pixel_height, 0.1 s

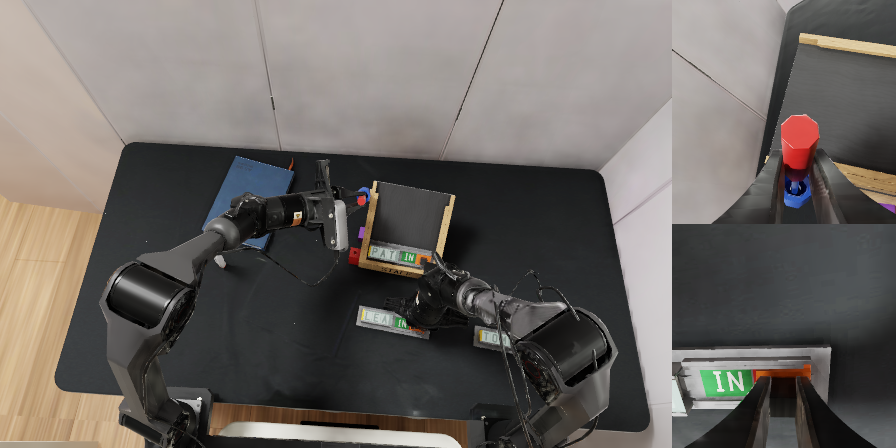R 182 984 220, -1 100 -8, 97 -1 -24, 13. L 49 815 424, 85 39 35, 9 56 -83, 14. Camera 1012, 1 91 41, 100 -1 0

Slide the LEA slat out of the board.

R418327024499499500487 L356199193499498502486
